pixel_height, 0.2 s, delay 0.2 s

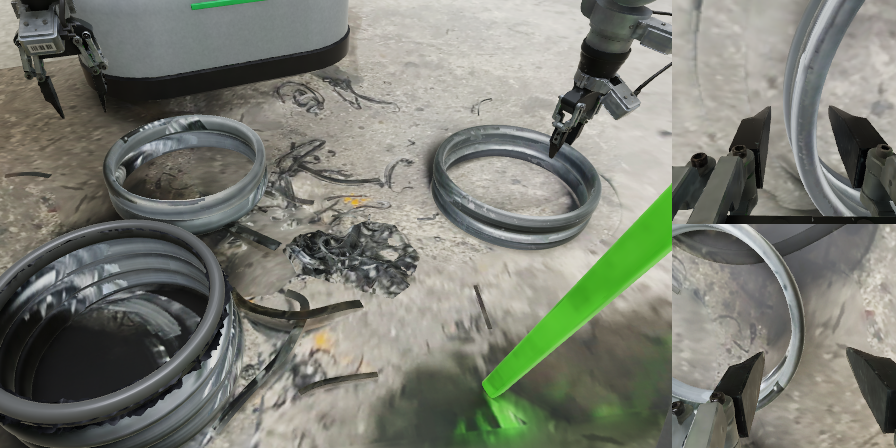R -357 357 616, 2 100 -5, -94 0 -34, 55. L 407 479 713, -5 100 -1, -80 -4 -60, 38. Camera 530, 1 68 73, 100 -2 0

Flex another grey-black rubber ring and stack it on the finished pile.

R082108173500500500501 L556125099499502499517
